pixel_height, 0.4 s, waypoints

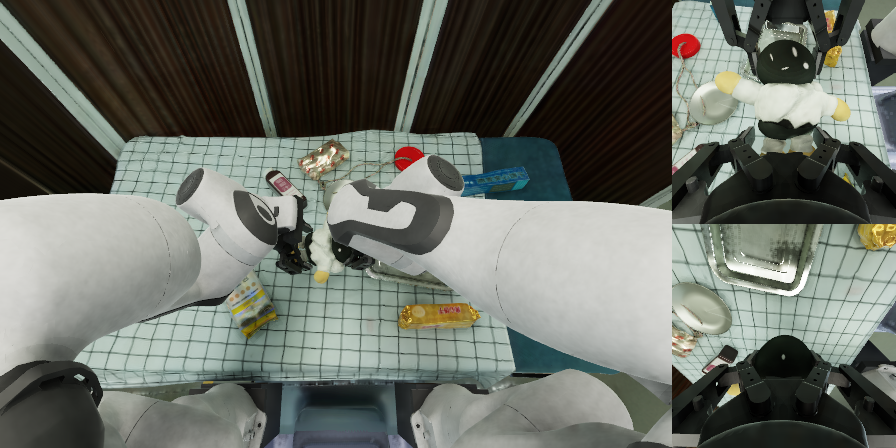R 23 718 276, -42 91 -1, 2 0 -100, 70. L -69 736 278, 50 87 1, 1 0 -100, 85. Camera 865, -1 91 42, 100 1 0

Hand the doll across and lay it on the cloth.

R348246146500500500460 L308248129500500500444
